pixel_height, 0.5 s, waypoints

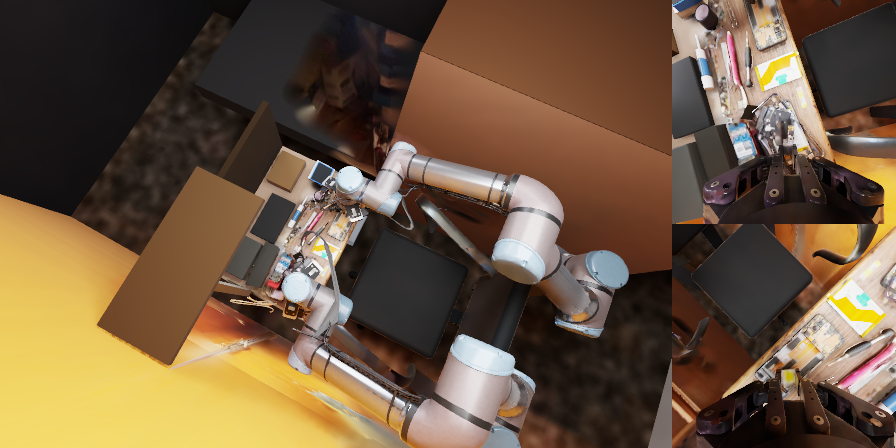R 40 1266 362, 0 100 0, -95 0 -32, 24. L -124 1238 86, -8 99 9, 70 12 -70, 15. Camera 1291, 0 97 24, 100 0 0

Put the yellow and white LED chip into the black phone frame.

R347210022500500500515 L299285053500500500485
